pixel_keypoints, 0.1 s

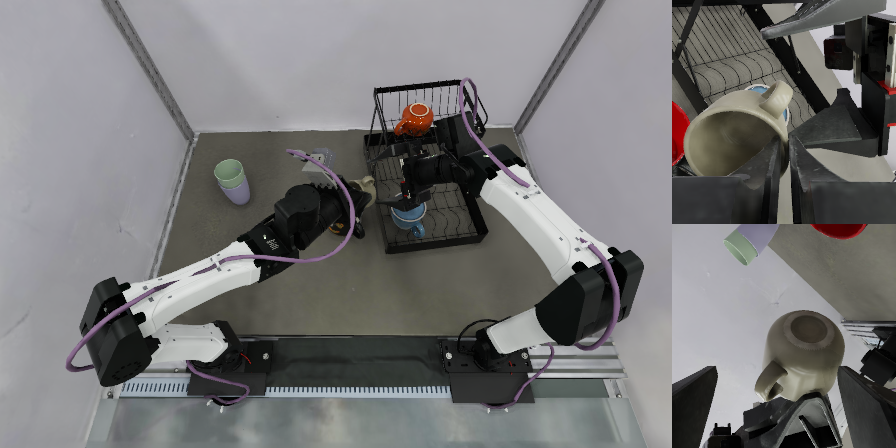R 91 -93 719, -68 3 74, 23 96 17, 84. L 59 -62 699, 63 -60 49, 68 14 -72, 5. Camera 859, -3 -49 -87

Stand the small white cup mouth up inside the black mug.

R596427504542406507554478503 L496479491534440520526440511
